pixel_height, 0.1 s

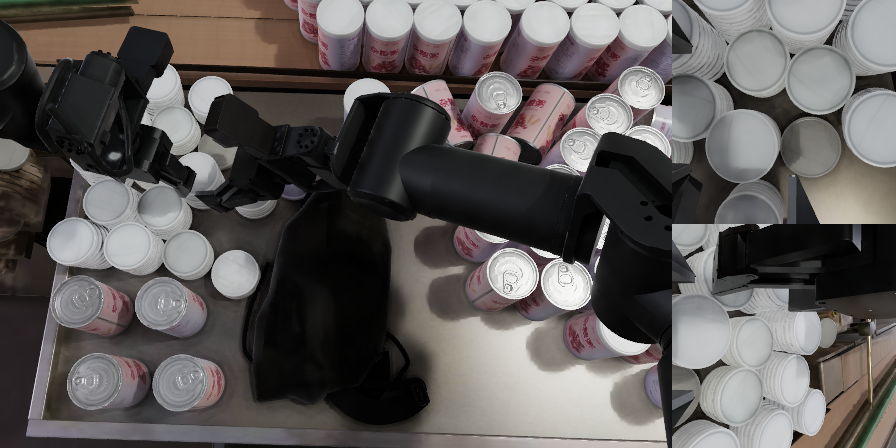R -172 723 302, -79 58 18, 21 -1 98, 78. L -240 697 275, 0 100 0, 97 0 -24, 79. Camera 794, 0 96 29, 100 0 0

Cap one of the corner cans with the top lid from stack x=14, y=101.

R206179040499500500501 L178169083500501499501
